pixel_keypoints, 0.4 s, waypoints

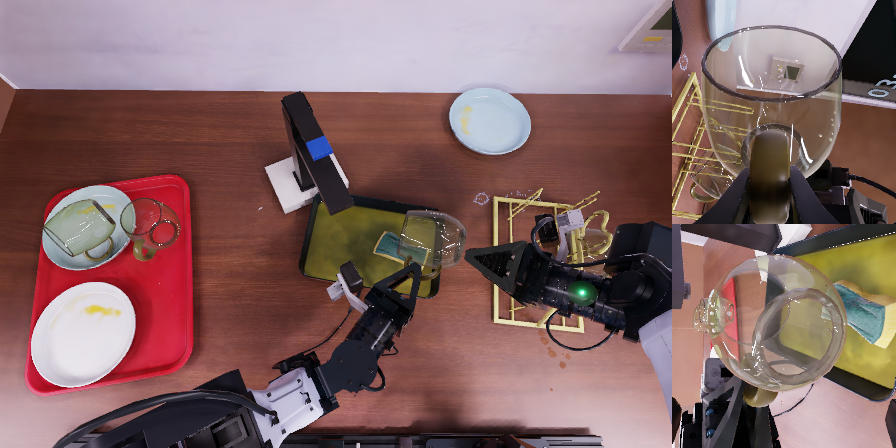R 219 61 533, -75 -21 63, 56 30 77, 95. L 122 77 559, 61 -73 29, -12 -45 -89, 17. Camera 707, 0 -36 -93

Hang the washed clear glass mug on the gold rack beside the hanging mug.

R747604487651522470655573483 L546665492582558507583566477
